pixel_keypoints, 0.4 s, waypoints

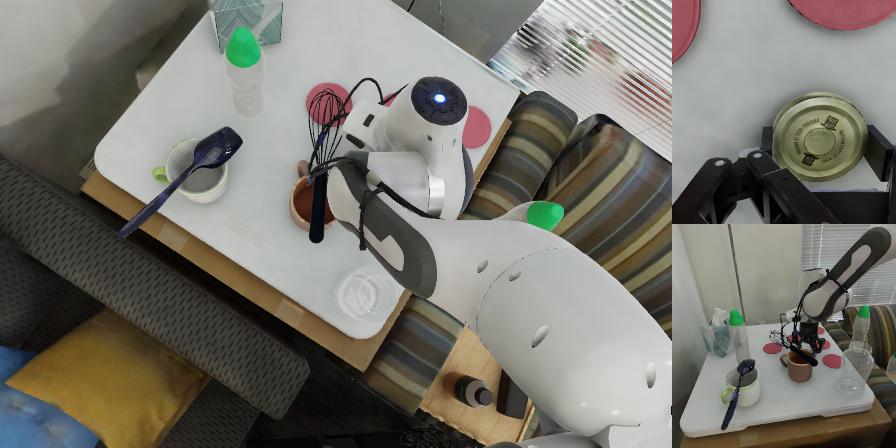R 63 -85 891, -16 17 97, 23 96 -13, 66. Camera 852, 14 -17 -97

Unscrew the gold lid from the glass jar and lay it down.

R550402500527391502541472499
